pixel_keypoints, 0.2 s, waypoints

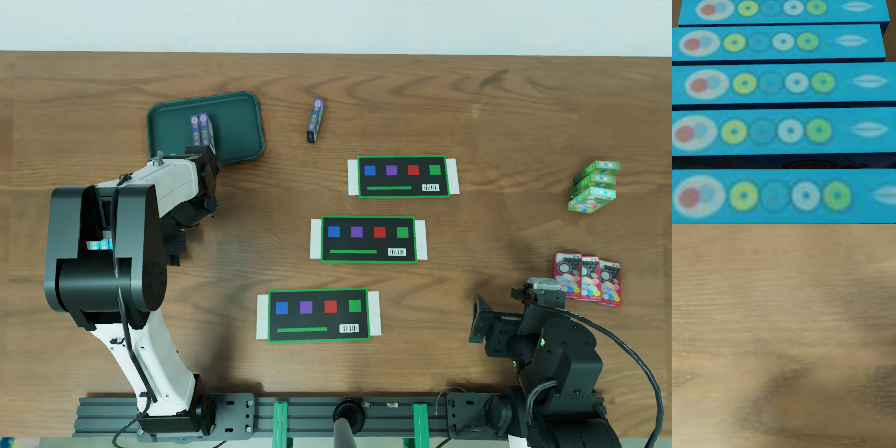R 280 129 697, 4 -51 86, 100 6 -1, 90. L -360 32 796, -75 38 54, -23 -92 33, 85. Camera 799, 1 -33 -94

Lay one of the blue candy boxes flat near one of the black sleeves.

R696704500 L345487499307488498312561501
